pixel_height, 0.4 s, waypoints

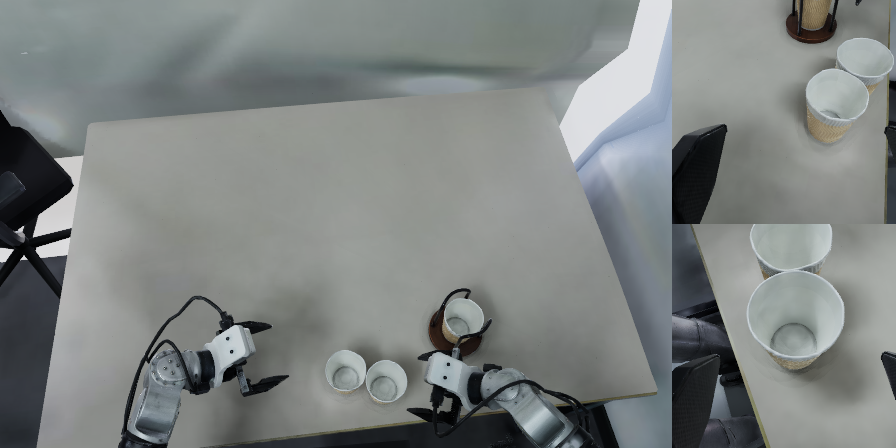R 121 919 181, -73 65 20, 27 1 96, 81. L -115 855 220, 82 49 30, 35 -1 -94, 81. Camera 1042, -2 88 47, 100 2 0

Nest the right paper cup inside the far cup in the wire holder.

R395384085499500500501 L274353187500500500501
